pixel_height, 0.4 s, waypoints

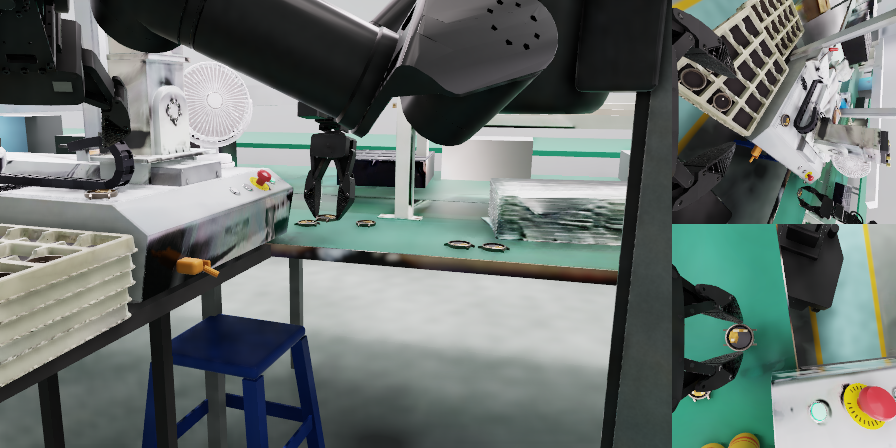R -17 232 1194, -9 98 -19, -90 0 43, 45. L -290 50 616, -28 58 77, 95 2 33, 92. Camera 277, 0 21 98, 100 0 0

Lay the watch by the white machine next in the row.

R346217051478545518486
